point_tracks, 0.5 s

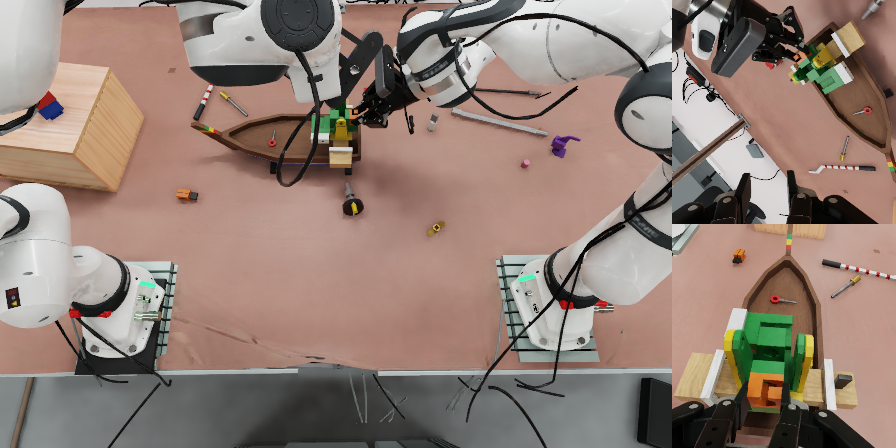R 52 -273 1032, -71 25 65, 0 -93 36, 29. L -40 -316 719, -1 -32 95, -58 77 26, 34. Camera 1027, 0 -37 -93
0: (394.8, 94.8, 0.953)
1: (356.8, 124.7, 1.023)
2: (356.5, 108.6, 1.041)
10: (309.5, 38.0, 0.606)
11: (304.8, 59.1, 0.726)
12: (322.0, 31.9, 0.712)

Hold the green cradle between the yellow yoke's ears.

0: (395.3, 94.2, 0.953)
1: (357.4, 119.9, 1.028)
2: (357.2, 113.2, 1.035)
10: (309.6, 38.1, 0.606)
11: (304.9, 59.1, 0.726)
12: (322.0, 32.1, 0.712)
